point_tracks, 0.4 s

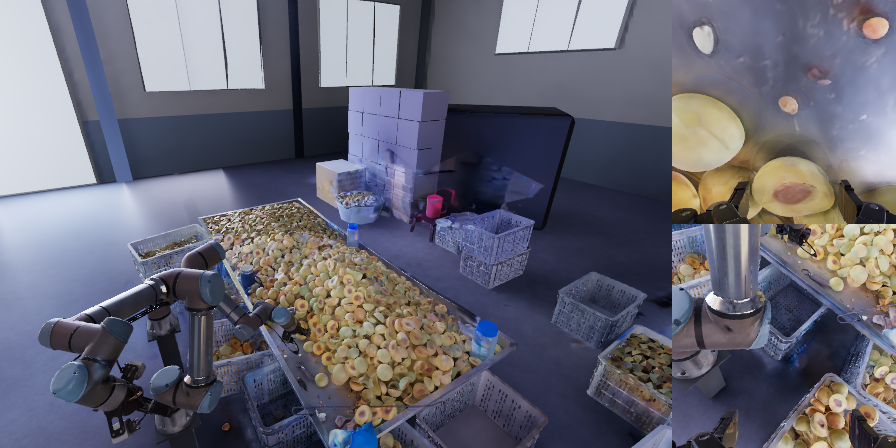R -512 545 975, 29 63 71, 93 -2 -36, 87. L -183 579 1772, 23 54 81, -91 -17 37, 73. Camera 1685, 0 -91 -41
0: (129.9, 400.5, 0.889)
1: (146.8, 407.9, 0.994)
2: (174.1, 414.5, 0.955)
10: (293.9, 326.8, 1.675)
11: (293.8, 330.8, 1.790)
12: (309.2, 335.9, 1.755)

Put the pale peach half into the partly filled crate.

0: (129.9, 400.5, 0.889)
1: (146.8, 407.8, 0.994)
2: (174.1, 414.5, 0.955)
10: (294.4, 327.0, 1.682)
11: (294.3, 330.9, 1.796)
12: (309.7, 336.0, 1.762)
